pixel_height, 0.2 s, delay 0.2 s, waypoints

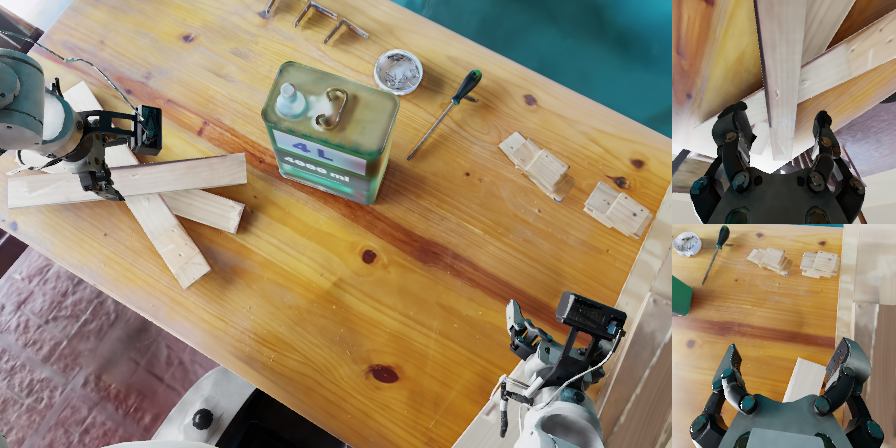R 309 745 62, 28 59 76, 93 3 -36, 120. L -359 799 303, 13 99 1, 12 0 -99, 82. Camera 878, 0 97 26, 100 0 0

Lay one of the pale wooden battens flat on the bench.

L122175054500500500499
